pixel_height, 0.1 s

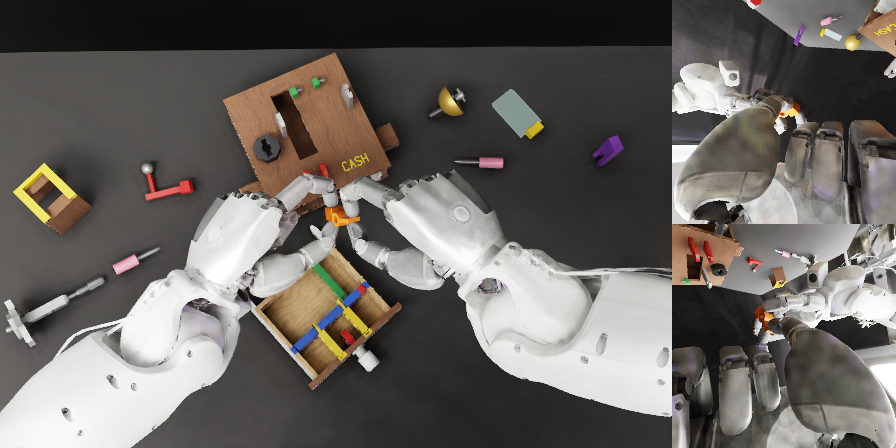R 13 784 189, -72 67 20, 6 34 -94, 4, tips -43 -85 189, -40 -95 188, -23 -75 100, -5 -78 94, 15 -85 83. L -1 810 202, 86 41 31, -18 -34 92, 12, tips -38 86 192, -38 106 191, -17 77 102, 2 78 96, 21 80 84. Camera 1026, 0 97 23, 100 0 0

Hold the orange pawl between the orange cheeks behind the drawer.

R348219242500500500496 L335213216500500500488t500500500m500500500
